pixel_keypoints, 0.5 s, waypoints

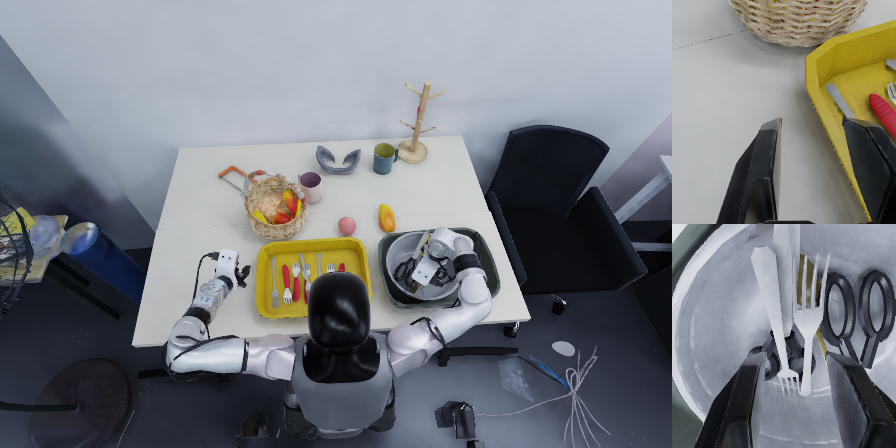R 273 140 1061, 1 57 82, -79 -50 35, 30. L -272 120 1061, 22 -34 91, 97 20 -15, 32. Camera 1071, 0 -55 -83

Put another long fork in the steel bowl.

R533546501536571517516565501 L388591500415564501401559499
